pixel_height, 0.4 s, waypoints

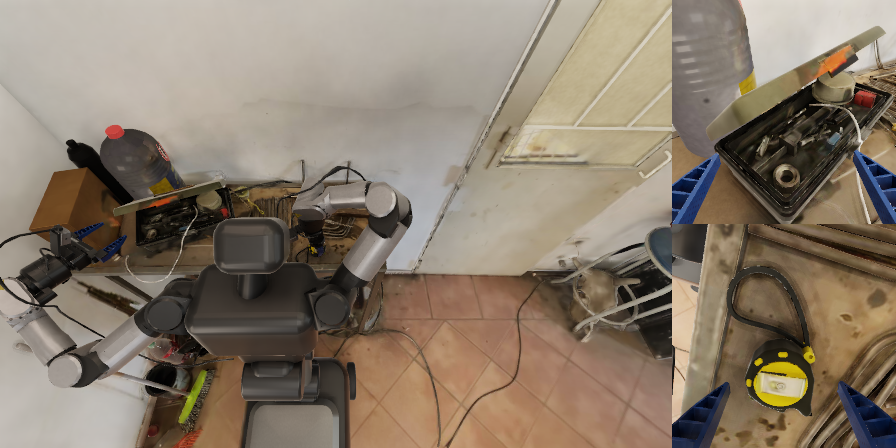R -77 979 546, 0 100 1, -33 -1 94, 82. L -734 814 499, 44 24 86, 89 0 -46, 102. Camera 1029, 0 84 55, 100 0 0

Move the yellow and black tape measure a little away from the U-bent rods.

R317249023499500499501
